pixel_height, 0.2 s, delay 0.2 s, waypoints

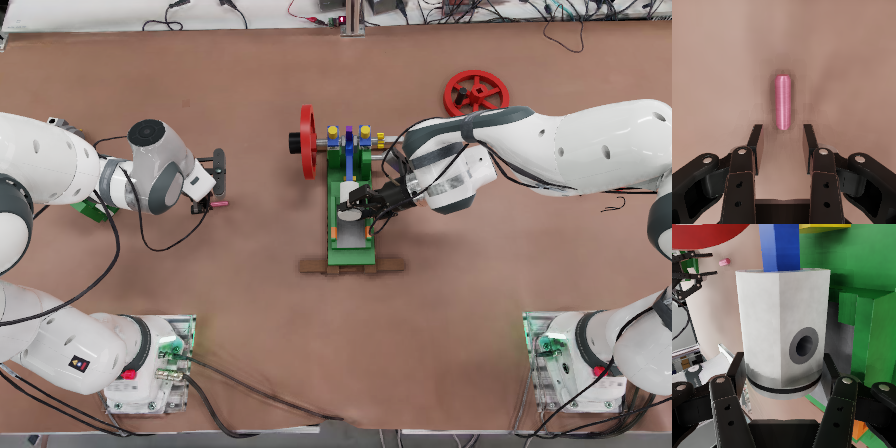R 12 934 355, -80 59 -9, 60 80 -7, 60. L -376 1005 419, 0 100 0, 10 0 -99, 34. Camera 1042, -3 94 33, 100 3 0

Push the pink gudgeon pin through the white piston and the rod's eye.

R352213109497498500459 L211203014499501500499
